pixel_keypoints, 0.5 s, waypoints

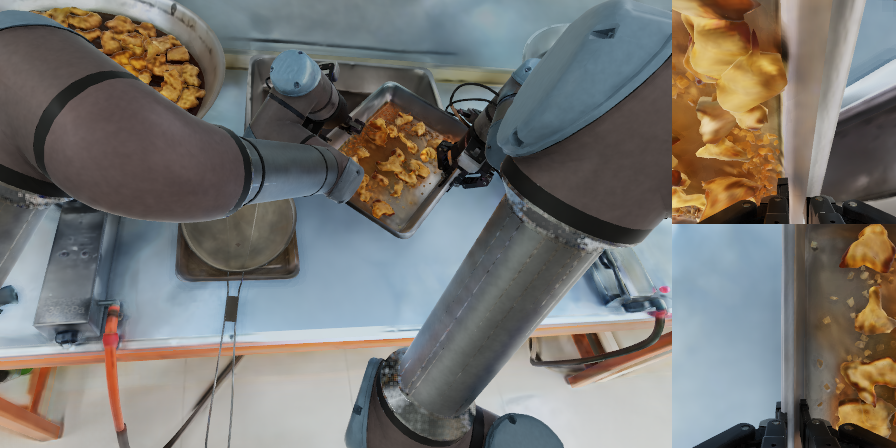R 245 -90 955, -27 47 84, -77 -63 10, 12. L 26 -223 998, 32 8 94, -83 -47 32, 13. Camera 829, 17 -56 -81

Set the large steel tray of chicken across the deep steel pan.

R633368526609423524601416521 L488325511499346509507350514
